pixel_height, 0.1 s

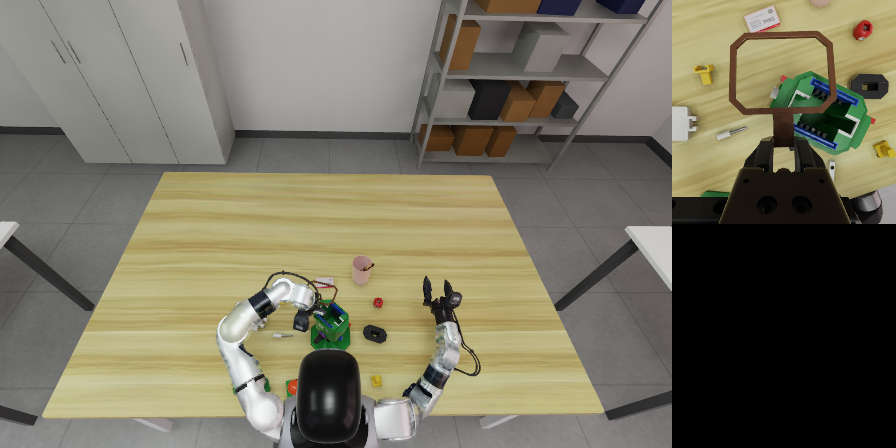R 327 855 505, -2 -8 100, -94 -34 -4, 66. L -45 882 427, 13 95 28, 95 -4 -31, 17. Camera 1116, 2 76 65, 100 -3 0

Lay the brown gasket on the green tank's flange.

R436282262500500500501 L316315229500537505483
